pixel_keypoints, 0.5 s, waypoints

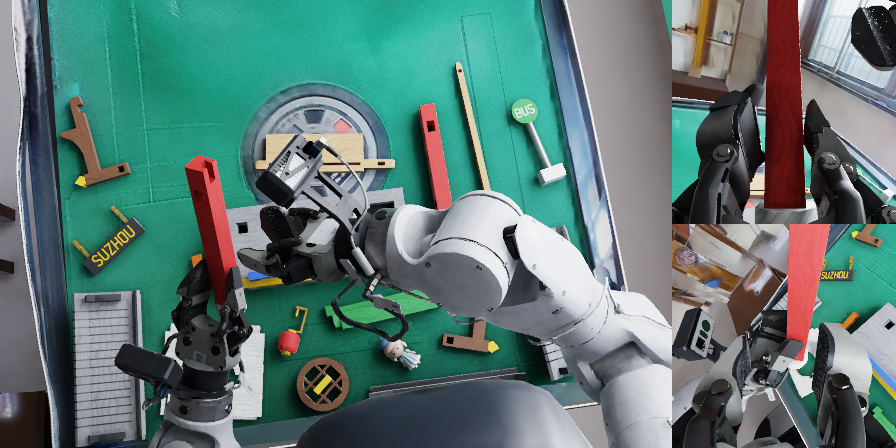R -84 19 785, -86 -2 51, 41 -62 67, 46. L -136 56 862, 16 -97 -20, 91 22 -35, 26. Camera 1147, 0 -17 -98

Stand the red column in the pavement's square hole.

R520533502409554506437500501 L374725500395588501379581490
